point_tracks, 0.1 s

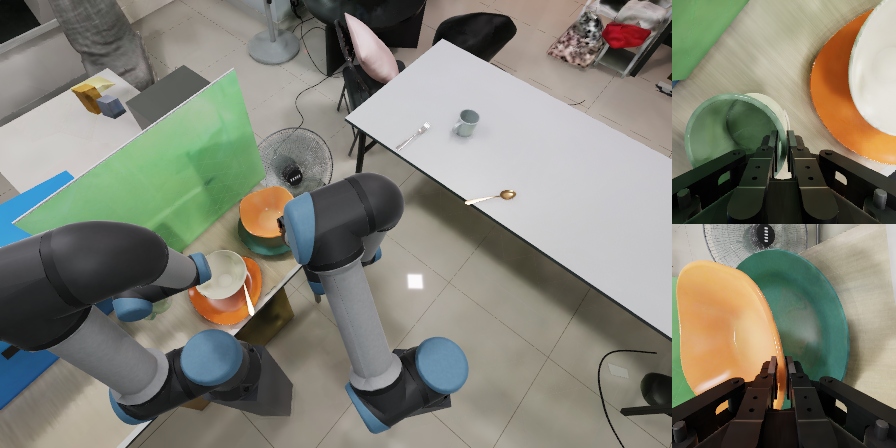R -173 28 1270, -37 -6 93, 46 85 24, 7. L -525 208 1149, -1 49 87, 100 -6 5, 8. Camera 1229, 1 -49 -87
0: (293.9, 235.7, 1.159)
1: (282.2, 228.9, 1.267)
2: (286.2, 235.7, 1.273)
10: (145.3, 278.2, 1.045)
11: (166.9, 292.5, 1.150)
12: (157.4, 293.1, 1.148)

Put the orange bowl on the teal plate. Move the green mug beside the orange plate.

0: (293.3, 236.2, 1.160)
1: (282.0, 230.2, 1.269)
2: (285.0, 235.3, 1.274)
10: (145.9, 278.7, 1.048)
11: (166.0, 293.0, 1.153)
12: (159.3, 293.5, 1.152)
